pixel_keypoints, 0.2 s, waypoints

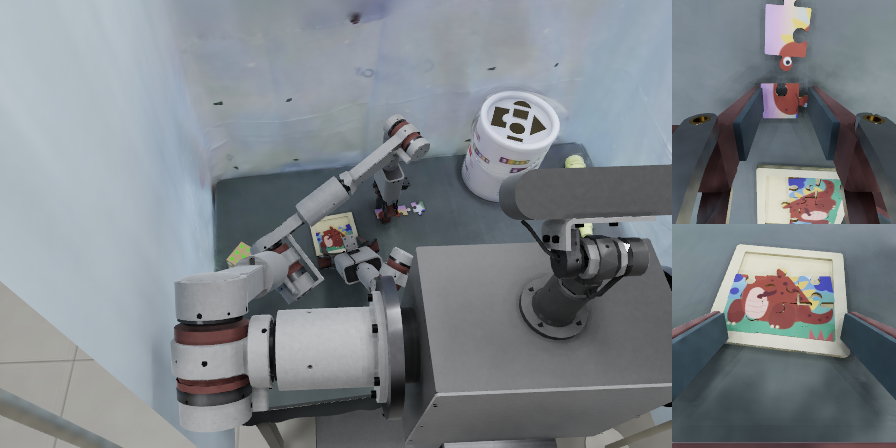R 11 52 1266, -25 -23 94, 94 -28 18, 78. L 118 -30 1310, 1 52 85, 28 82 -50, 36. Camera 1112, 0 -53 -85

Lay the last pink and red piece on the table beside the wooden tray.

R519556502488543503523526502 L551441502550495503543472500
